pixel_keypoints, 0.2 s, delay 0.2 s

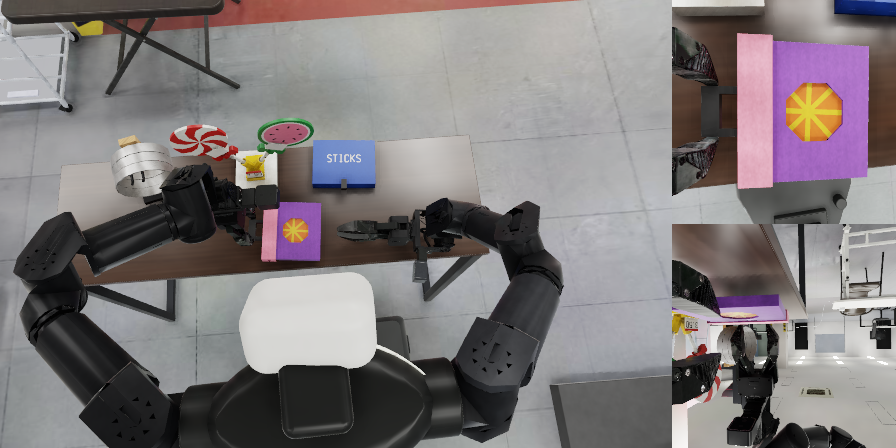R 12 18 1222, -100 1 0, 0 -29 -96, 39. L -210 13 1254, 20 30 93, 0 95 -31, 52. Camera 1269, -1 -30 -95

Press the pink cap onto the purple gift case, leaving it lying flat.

R558510500510517503510506497 L400488517417519520418503510
